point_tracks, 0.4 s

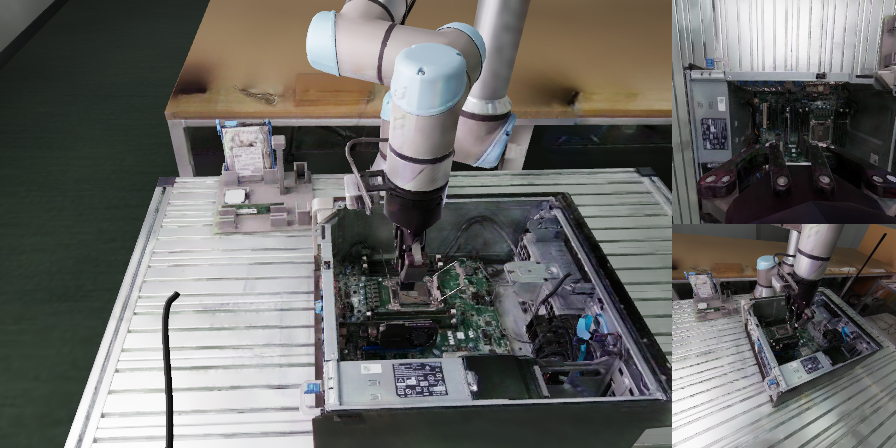R 98 70 763, -1 75 66, -6 -66 75, 37. Camera 764, 0 -75 -66
0: (413.5, 208.5, 0.684)
1: (407.9, 287.9, 0.742)
2: (401.8, 258.9, 0.784)

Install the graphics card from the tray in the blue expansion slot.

0: (414.0, 203.8, 0.679)
1: (408.4, 284.0, 0.738)
2: (402.3, 255.3, 0.779)
